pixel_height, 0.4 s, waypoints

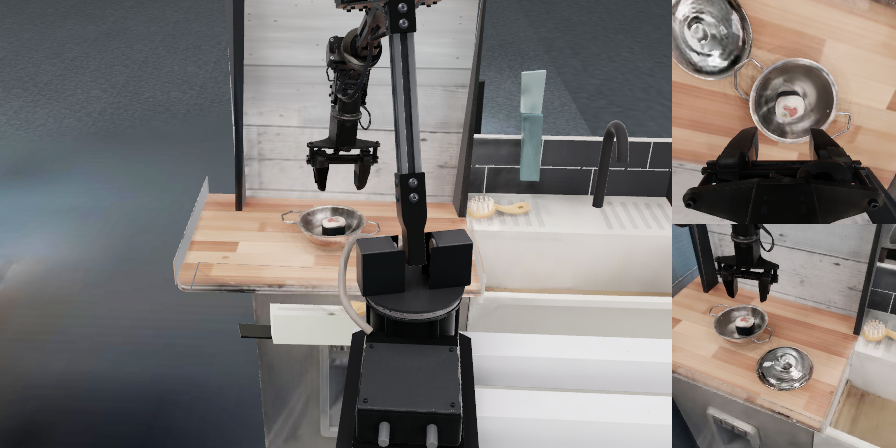R 7 489 1043, -8 100 0, -97 -8 -21, 46. Camera 571, 0 47 88, 100 0 0

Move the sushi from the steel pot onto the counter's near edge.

R334202057502501491499
